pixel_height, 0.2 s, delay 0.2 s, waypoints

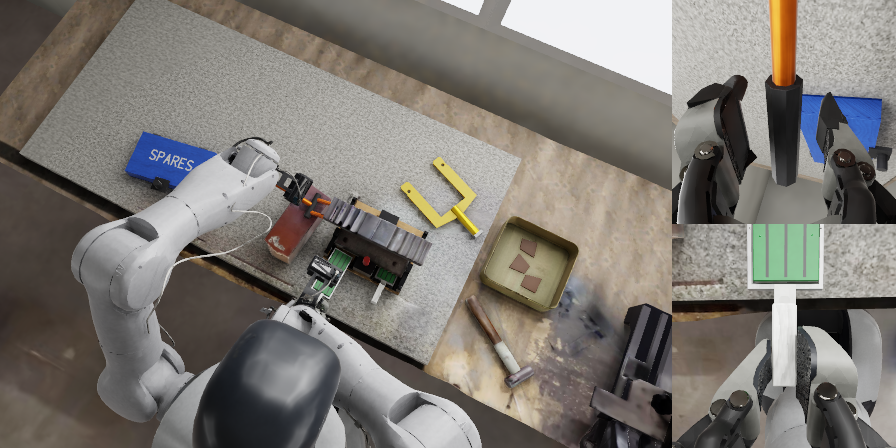R -54 1156 164, 9 93 36, 87 11 -48, 15. L -186 1132 476, -9 93 37, -50 28 -82, 41. Camera 1262, 0 96 29, 100 0 0

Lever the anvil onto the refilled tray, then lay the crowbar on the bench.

R312307106500500500485 L259173129499501500459
